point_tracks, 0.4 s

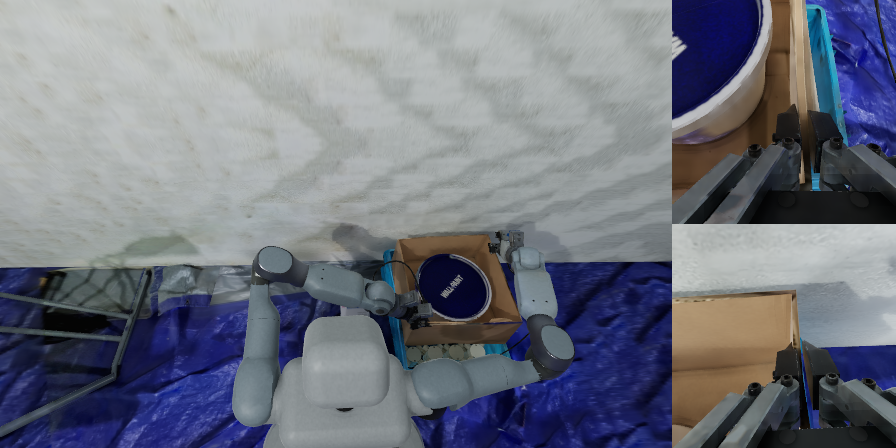R 666 88 1440, 2 -12 99, 100 -3 -2, 6. L 340 365 1208, 69 46 57, -1 78 -62, 7. Camera 1650, -1 -56 -83
0: (503.0, 249.7, 1.321)
1: (486.7, 244.3, 1.440)
2: (492.8, 244.2, 1.440)
10: (411.2, 314.6, 1.140)
11: (430.2, 328.1, 1.200)
12: (429.0, 321.0, 1.216)

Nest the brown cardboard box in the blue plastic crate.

0: (501.8, 251.3, 1.331)
1: (486.3, 246.0, 1.451)
2: (491.0, 245.9, 1.450)
10: (410.3, 315.8, 1.151)
11: (428.9, 328.4, 1.213)
12: (428.0, 323.1, 1.226)
